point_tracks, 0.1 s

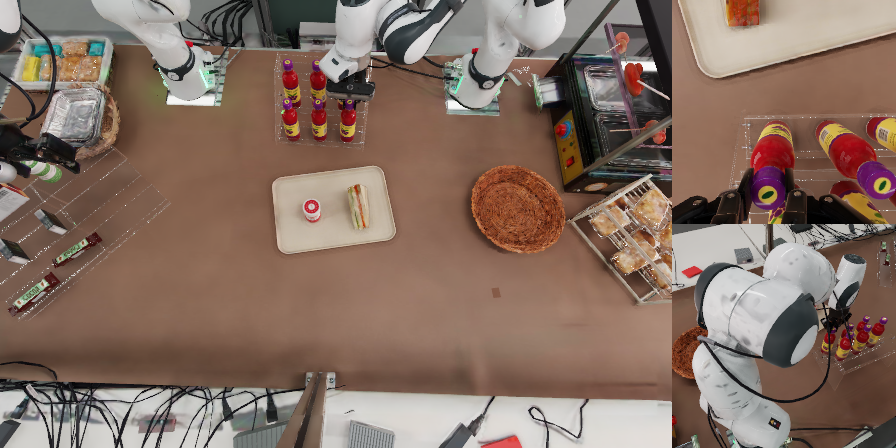R 40 -358 1013, -1 32 95, -100 -9 2, 29. Camera 1042, 1 -32 -95
0: (351.6, 75.3, 0.900)
1: (357.6, 105.3, 1.013)
2: (341.3, 104.0, 1.014)

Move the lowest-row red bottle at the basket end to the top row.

0: (353.3, 57.6, 0.843)
1: (354.5, 91.1, 0.957)
2: (347.3, 90.5, 0.957)
